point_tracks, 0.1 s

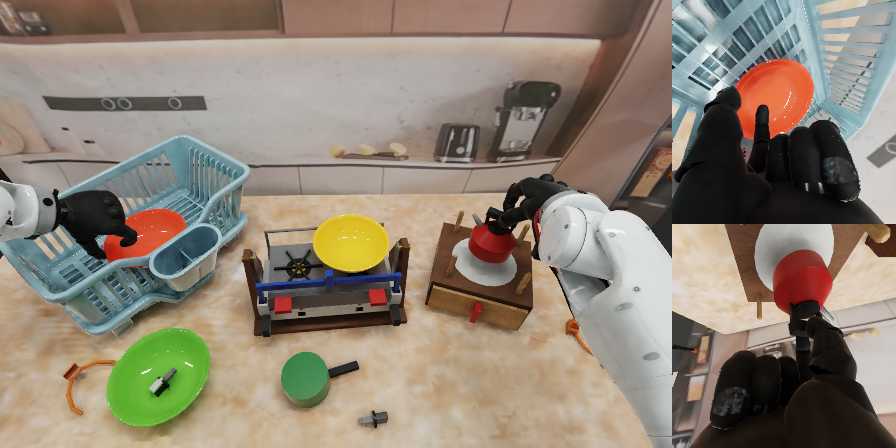R 307 -15 677, -49 25 83, -63 55 -54, 13, tips 1 -140 181, -3 -158 181, -10 -140 106, 3 -137 95, 18 -130 87. L -446 48 725, -8 80 60, 51 -49 71, 31, tips -9 134 183, -4 175 180, -15 141 92, 4 140 85, 17 139 82. Camera 692, -1 -70 -71
0: (567.1, 195.4, 0.577)
1: (504.6, 211.1, 0.686)
2: (497.7, 220.7, 0.668)
3: (0.001, -0.140, 0.181)
4: (-0.003, -0.158, 0.181)
5: (-0.010, -0.140, 0.106)
6: (0.003, -0.137, 0.095)
7: (0.018, -0.130, 0.087)
10: (92.1, 197.4, 0.653)
11: (123.6, 241.3, 0.743)
12: (99.2, 255.1, 0.706)
13: (-0.009, 0.134, 0.183)
14: (-0.004, 0.175, 0.180)
15: (-0.015, 0.141, 0.092)
16: (0.004, 0.140, 0.085)
17: (0.017, 0.139, 0.082)

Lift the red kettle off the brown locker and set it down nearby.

0: (588.6, 189.7, 0.535)
1: (517.1, 209.1, 0.641)
2: (512.8, 215.2, 0.630)
10: (92.0, 197.4, 0.653)
11: (123.1, 241.5, 0.742)
12: (99.6, 254.9, 0.707)
14: (-0.005, 0.175, 0.180)
